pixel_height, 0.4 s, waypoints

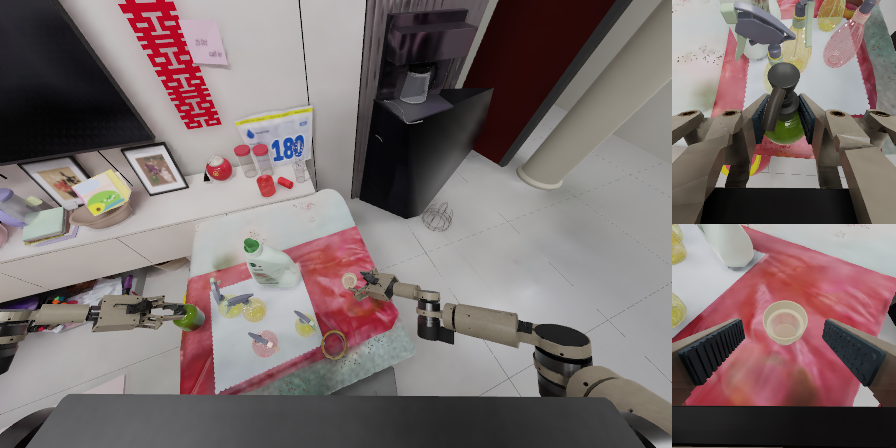R 77 814 336, -57 71 42, 59 0 81, 75. L -503 724 198, 58 78 24, 36 2 -93, 28. Base. Camera 896, 0 80 60, 100 0 0

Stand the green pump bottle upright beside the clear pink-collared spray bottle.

R356281082500500500501 L177315175498504500472 B500500500
